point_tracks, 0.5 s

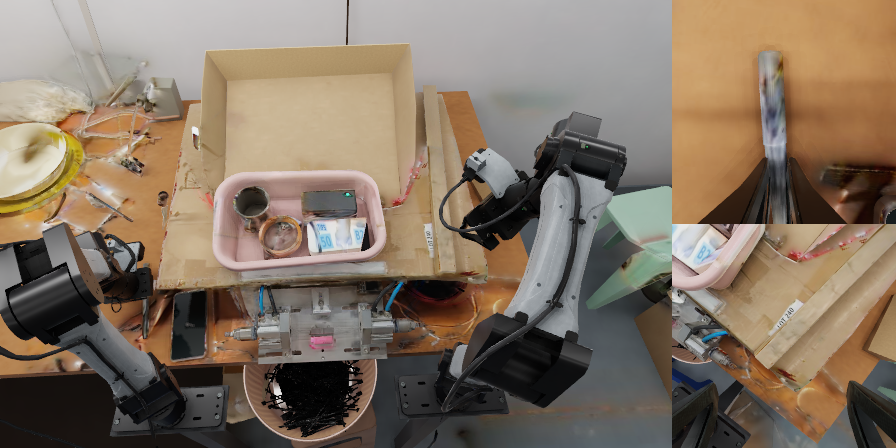R 251 -13 713, -28 20 94, 73 -59 35, 89. L -457 155 984, -2 24 97, 98 -17 6, 14. Camera 910, 0 -57 -82
0: (532.0, 198.6, 0.601)
1: (461.7, 235.4, 0.695)
2: (500.2, 198.7, 0.732)
10: (118.7, 283.9, 0.867)
11: (150.8, 287.8, 0.985)
12: (136.2, 290.3, 0.983)

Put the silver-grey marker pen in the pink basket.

0: (532.0, 198.7, 0.601)
1: (461.7, 235.4, 0.695)
2: (500.2, 198.7, 0.732)
10: (101.1, 251.7, 0.774)
11: (140.2, 261.5, 0.890)
12: (127.3, 262.5, 0.890)
